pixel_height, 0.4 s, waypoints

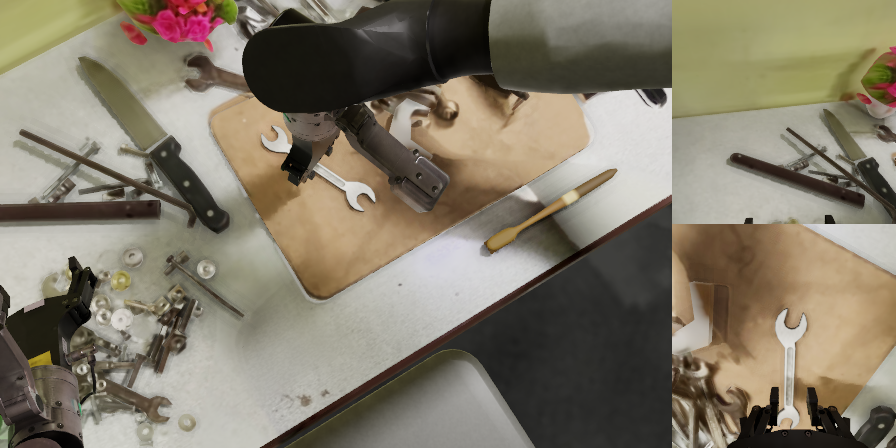R -23 889 305, -1 100 1, -57 0 -82, 27. L -297 826 148, -30 57 76, 92 -3 38, 71. Camera 941, 0 97 25, 100 0 0

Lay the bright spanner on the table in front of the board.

R319167015500501499501
